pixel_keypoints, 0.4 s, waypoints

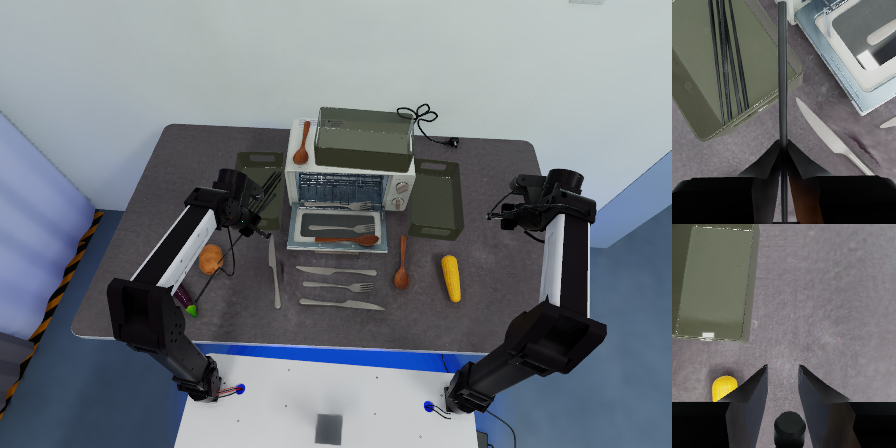R 432 -10 873, 1 4 100, 100 6 -1, 24. L -228 0 933, 9 16 98, 82 54 -16, 5. Camera 939, 2 -52 -85

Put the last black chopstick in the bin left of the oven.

R700489500662493500682495500 L404412596421435585415431583
